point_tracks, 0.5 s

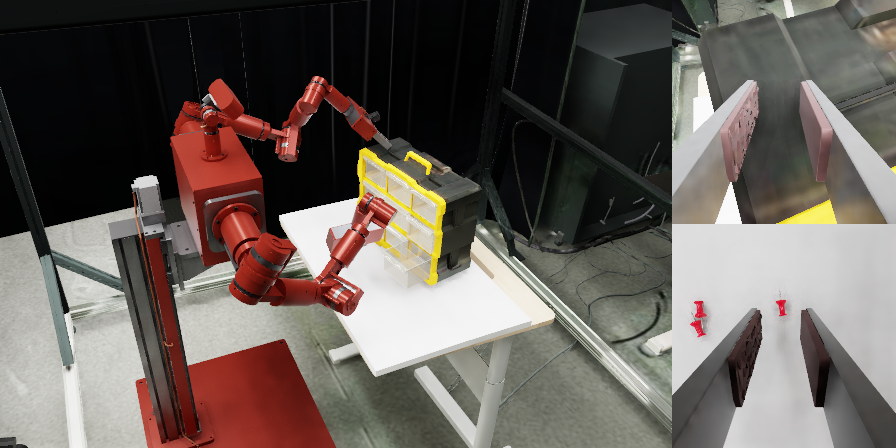R 37 104 1998, -15 55 82, 92 -22 31, 23. L 156 -257 2031, 68 50 53, 23 54 -81, 24. Camera 1263, 0 -83 -56
0: (354.6, 236.8, 1.899)
1: (341.5, 258.9, 1.991)
2: (354.2, 255.7, 2.004)
10: (360.3, 120.6, 1.967)
11: (387.4, 145.9, 2.013)
12: (383.4, 139.8, 2.048)

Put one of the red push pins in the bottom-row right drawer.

0: (349.8, 241.0, 1.940)
1: (337.8, 262.5, 2.032)
2: (349.3, 259.6, 2.045)
10: (360.9, 119.0, 1.964)
11: (388.0, 144.5, 2.010)
12: (384.0, 138.5, 2.045)
